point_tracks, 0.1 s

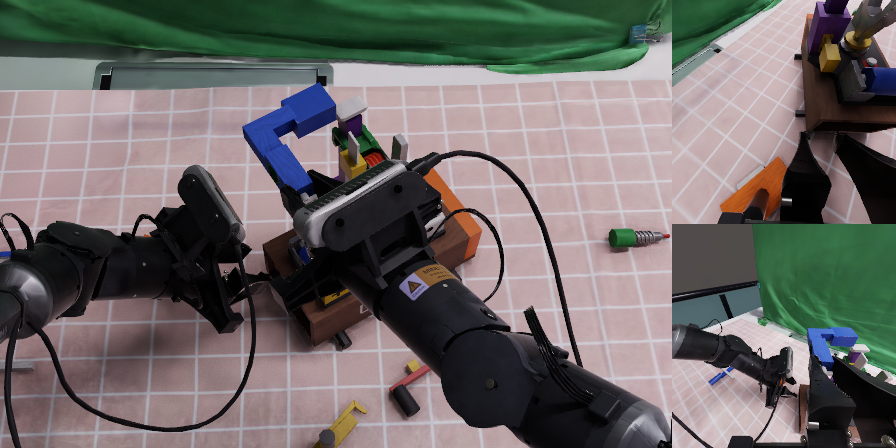R -24 -23 686, -58 -54 62, 80 -51 31, 20. L -91 45 906, 62 3 79, 52 74 -44, 33. Camera 861, 0 -49 -87
0: (400.6, 283.2, 0.612)
1: (284.2, 207.7, 0.680)
2: (326.1, 182.0, 0.692)
10: (158.3, 267.9, 0.812)
11: (260.3, 286.8, 0.895)
12: (236.2, 248.2, 0.918)

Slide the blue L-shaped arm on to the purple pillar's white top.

0: (400.6, 283.2, 0.612)
1: (294.9, 201.1, 0.683)
2: (315.8, 188.3, 0.689)
10: (166.4, 263.9, 0.820)
11: (266.5, 282.5, 0.904)
12: (242.2, 243.6, 0.926)
